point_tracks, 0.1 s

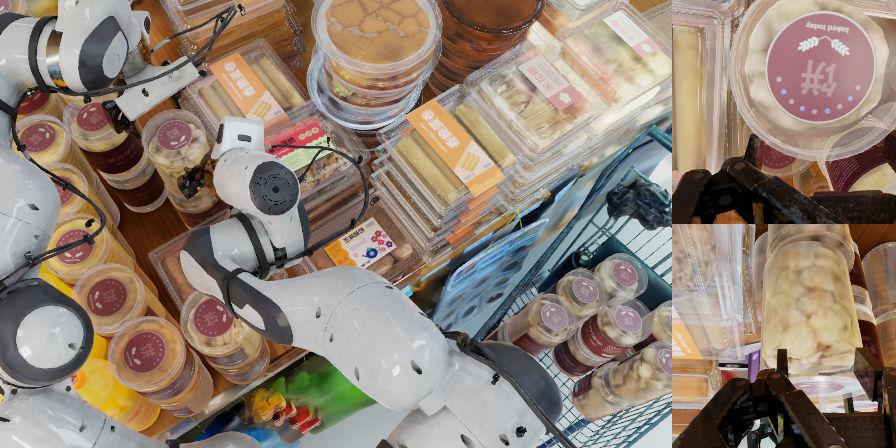R -241 -108 1058, -48 -18 86, -74 62 -28, 52. L -335 -191 1108, 5 45 89, -74 62 -28, 88. Camera 1238, 0 -41 -91
0: (222.3, 170.5, 0.954)
1: (217.6, 151.9, 1.068)
2: (185.3, 175.5, 1.048)
10: (135.5, 79.4, 1.001)
11: (133.9, 139.0, 1.093)
12: (180.9, 106.3, 1.123)

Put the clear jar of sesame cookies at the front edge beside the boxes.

0: (220.8, 171.7, 0.971)
1: (216.3, 152.9, 1.084)
2: (184.2, 176.5, 1.064)
10: (139.5, 87.2, 1.024)
11: (138.6, 145.8, 1.115)
12: (184.6, 113.4, 1.145)
